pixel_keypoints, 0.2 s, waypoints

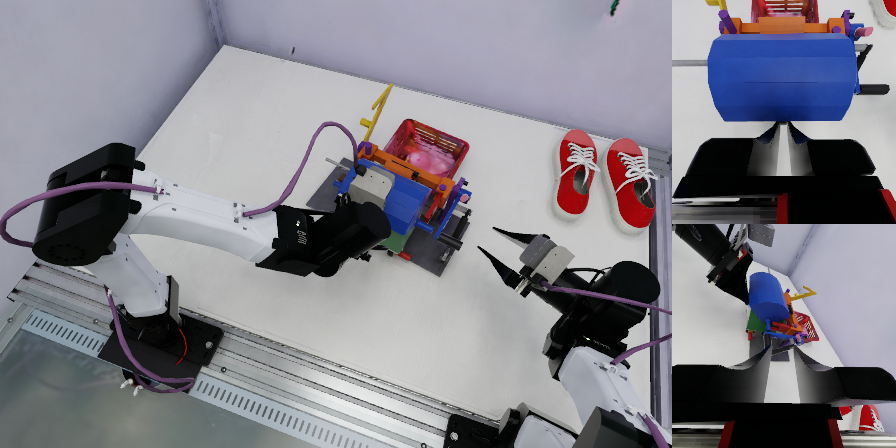R 247 28 718, -72 -59 37, 61 -79 -9, 35. L 56 6 813, 44 -38 81, 86 44 -26, 10. Camera 800, 1 -53 -85

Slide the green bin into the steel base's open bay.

R722598500642548500666503500 L502546499537507499527500497
